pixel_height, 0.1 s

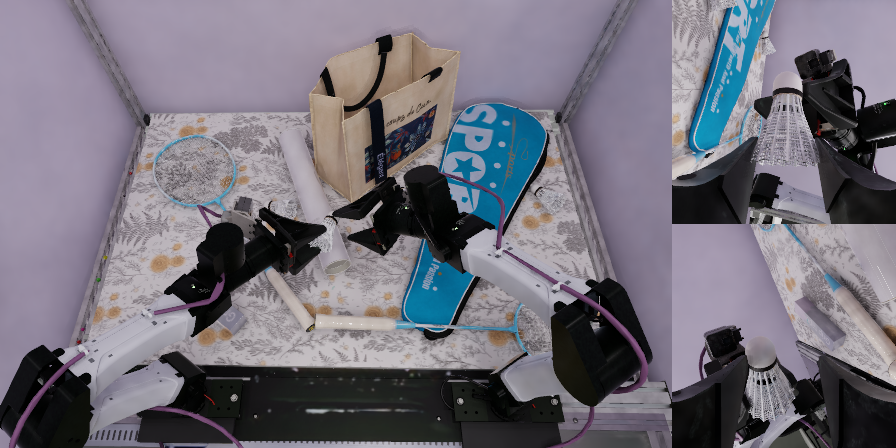R 0 771 465, -72 50 47, 34 86 -39, 60. L -58 755 427, 71 22 67, 17 -98 14, 48. Camera 975, -3 86 51, 100 3 0

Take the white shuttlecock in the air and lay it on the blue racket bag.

R341216216505499504499 L317237219500500500493
